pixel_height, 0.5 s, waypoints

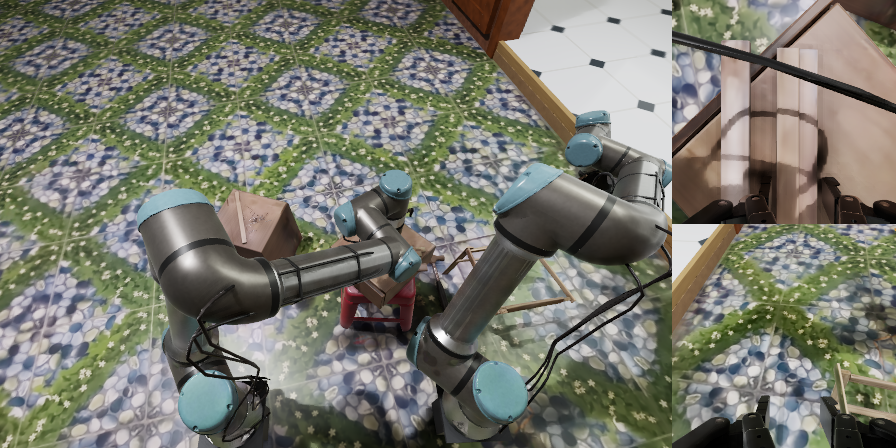R 744 876 593, 28 80 -53, -92 7 -38, 45. L 122 931 540, 0 100 0, -3 0 100, 45. Camera 1312, -2 82 57, 100 2 0

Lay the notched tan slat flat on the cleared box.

R598224436500500500499 L376238432500492500488
